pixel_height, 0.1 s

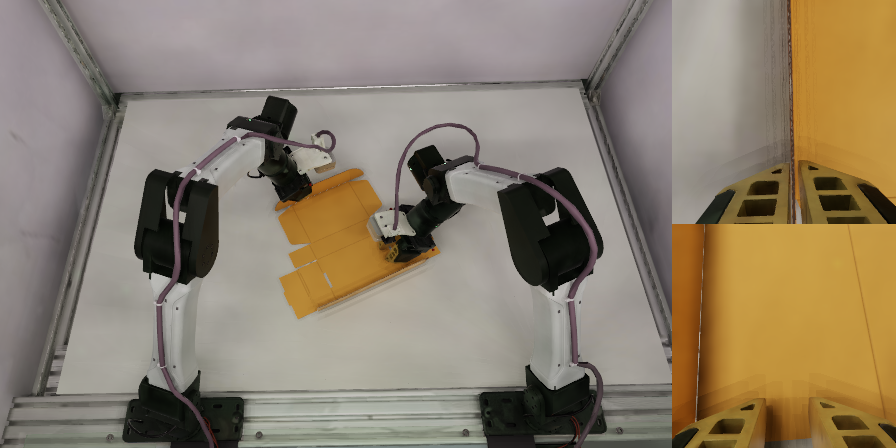R 77 928 451, -60 76 -24, -38 -1 93, 20. L -95 905 584, 31 94 14, 44 -1 -90, 1. Camera 943, -2 87 48, 100 3 0

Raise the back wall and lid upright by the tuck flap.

R389253006500500495499 L302182079500500500499
